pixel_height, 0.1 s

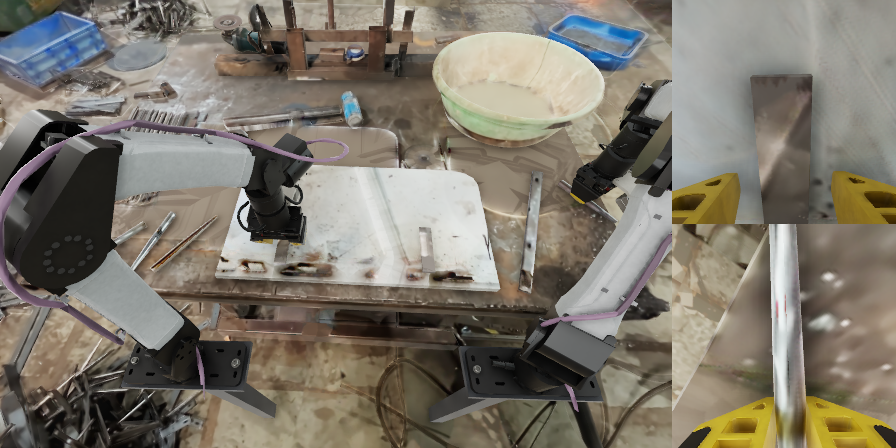R 536 594 480, -1 100 0, -85 -1 -53, 14. L -128 574 365, 1 100 8, 100 0 -8, 46. Camera 607, -3 82 57, 100 3 0

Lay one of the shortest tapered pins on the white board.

R584195015500500499486 L283239033500500500501
